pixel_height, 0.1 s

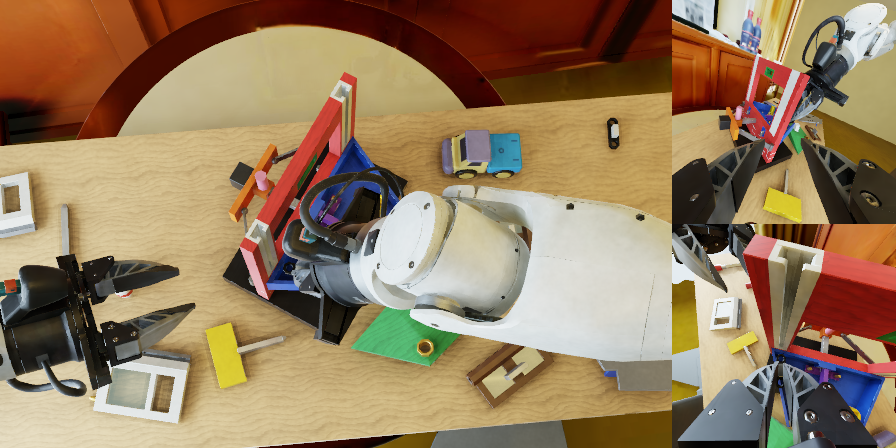R -28 865 214, -49 85 17, 26 -4 96, 5. L -161 851 187, 92 22 32, 38 -35 -86, 43. Camera 1064, 0 96 29, 100 0 0

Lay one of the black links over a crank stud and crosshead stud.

R326240191495529499495 L173294213500500500500
